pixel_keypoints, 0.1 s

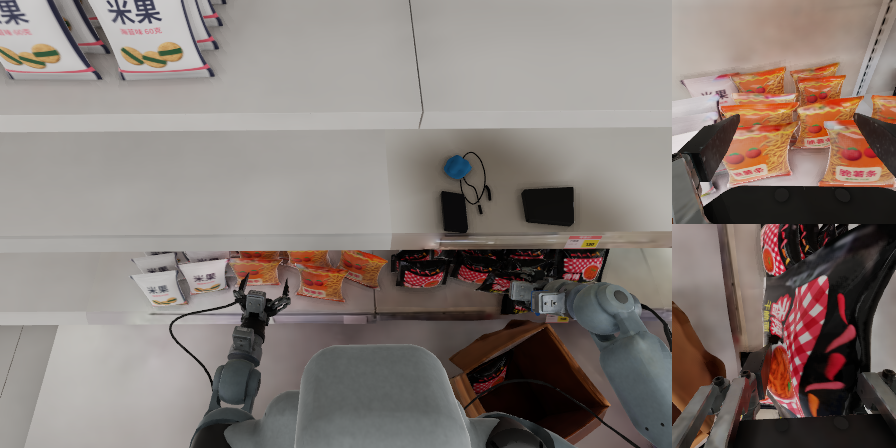R 449 150 1104, -18 -4 98, 2 -100 -4, 46. L -180 137 1153, 12 -71 69, 99 13 -4, 101. Camera 1323, -1 -45 -89

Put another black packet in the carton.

R722609433690611441691575441
